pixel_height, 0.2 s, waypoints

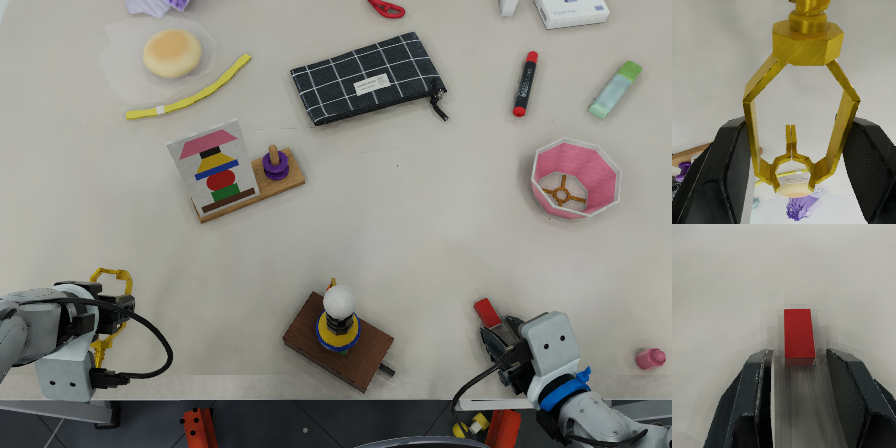R 202 653 173, -37 49 79, 91 0 42, 33. L -264 598 189, 1 91 42, -100 -2 7, 46. Camera 671, 0 90 44, 100 0 0

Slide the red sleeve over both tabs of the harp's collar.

R499330017499500500501 L106302080500499499454
